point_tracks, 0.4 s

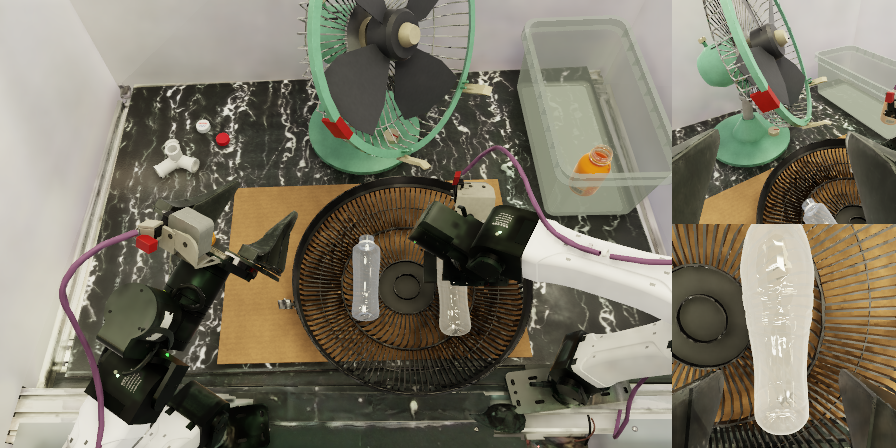R 208 77 893, 9 -3 100, 100 2 -9, 78. L -99 -24 673, 48 -86 15, 85 43 -30, 87. Camera 942, -5 -50 -86
0: (471.2, 279.2, 0.774)
1: (430.1, 269.0, 0.898)
2: (489.2, 270.7, 0.889)
10: (208.6, 288.2, 0.654)
11: (292.6, 222.9, 0.657)
12: (224.7, 188.1, 0.689)

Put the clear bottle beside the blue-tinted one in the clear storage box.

0: (464.5, 285.9, 0.824)
1: (424.5, 275.4, 0.947)
2: (480.7, 276.6, 0.941)
10: (208.6, 288.3, 0.654)
11: (292.5, 222.9, 0.657)
12: (224.6, 188.1, 0.689)
